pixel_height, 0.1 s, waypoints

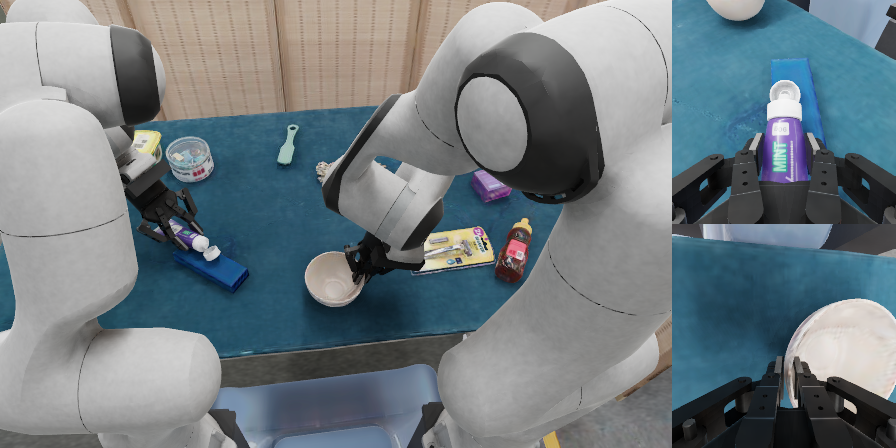R 55 825 511, -33 94 -10, -94 -34 -9, 8. L -312 819 605, 60 70 -40, -56 1 -83, 36. Camera 871, 0 79 62, 100 0 0

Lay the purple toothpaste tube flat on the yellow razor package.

R362276046500500501493 L188234064499500500464
